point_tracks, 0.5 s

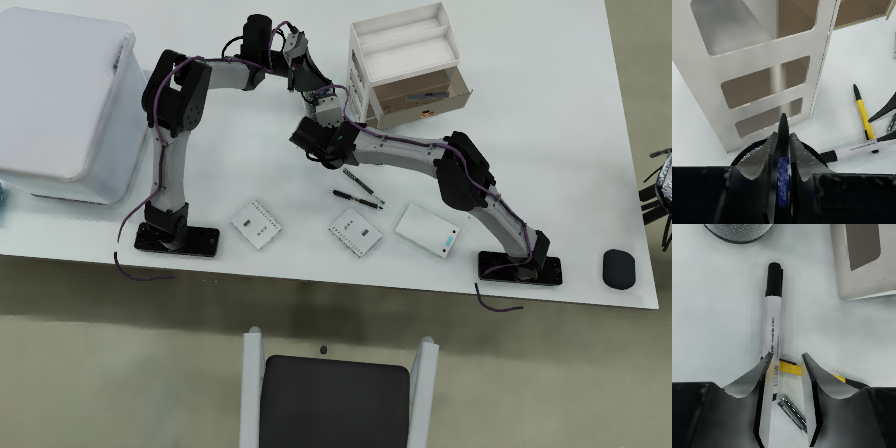R 9 -205 1121, 4 -47 88, 97 -21 -15, 22. L -27 -357 1097, 98 21 4, -18 92 -36, 8. Camera 1036, 2 -35 -94
0: (337.9, 161.0, 1.015)
1: (331.7, 147.0, 1.124)
2: (347.3, 143.2, 1.117)
10: (279.0, 73.5, 1.092)
11: (324.3, 88.4, 1.092)
12: (326.4, 79.4, 1.102)

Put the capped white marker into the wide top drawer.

0: (332.0, 156.8, 1.020)
1: (324.8, 139.1, 1.123)
2: (340.8, 136.6, 1.119)
10: (279.0, 73.5, 1.092)
11: (324.6, 87.1, 1.093)
12: (326.1, 80.8, 1.100)
